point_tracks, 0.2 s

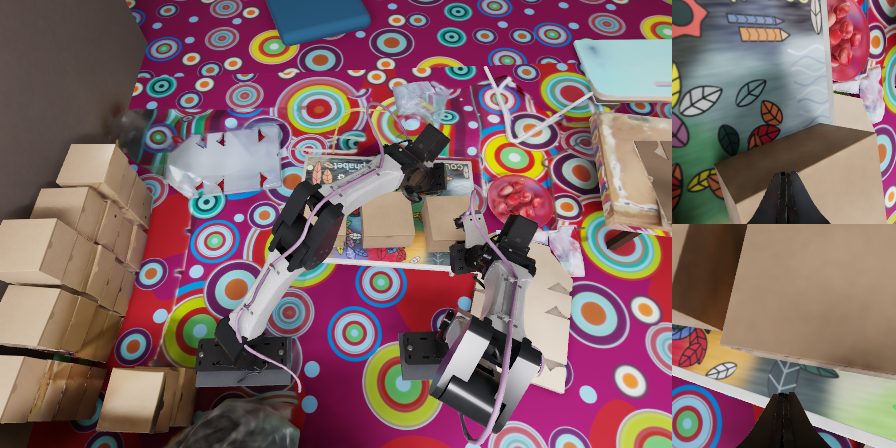R 279 61 903, -23 -12 96, 97 -12 22, 0. L 248 -92 959, 54 14 83, 84 -9 -53, 0. Camera 919, -2 -46 -89
0: (485.2, 260.5, 0.787)
1: (450.4, 250.3, 0.900)
2: (458.0, 249.1, 0.905)
10: (417.6, 175.7, 0.859)
11: (438.7, 186.7, 0.954)
12: (430.9, 187.8, 0.964)

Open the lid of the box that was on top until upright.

0: (487.7, 262.5, 0.786)
1: (453.9, 246.7, 0.898)
2: (461.6, 244.7, 0.902)
10: (426.8, 175.6, 0.857)
11: (447.1, 185.4, 0.952)
12: (439.2, 186.7, 0.962)
